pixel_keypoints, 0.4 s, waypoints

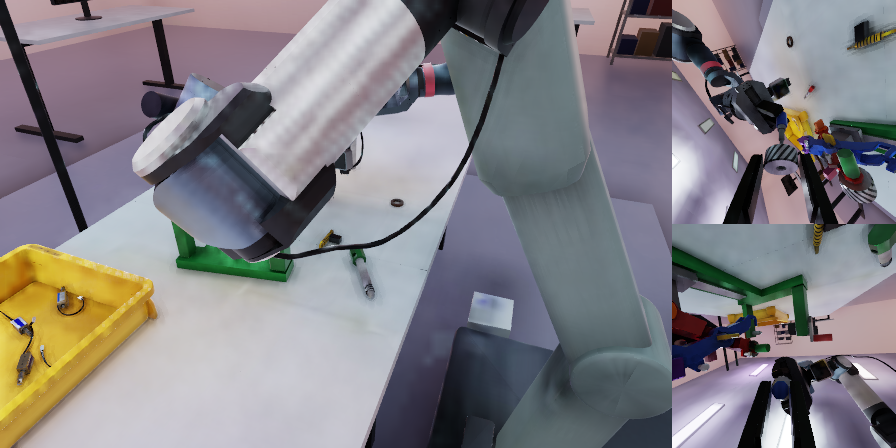R -54 -149 889, -56 65 -51, 78 21 -59, 16. L -99 -152 825, 36 -9 93, -50 82 28, 36. Camera 538, -1 -84 -54

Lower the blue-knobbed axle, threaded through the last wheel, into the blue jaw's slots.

R506342500470388495477389505 L413369503445385497451371509
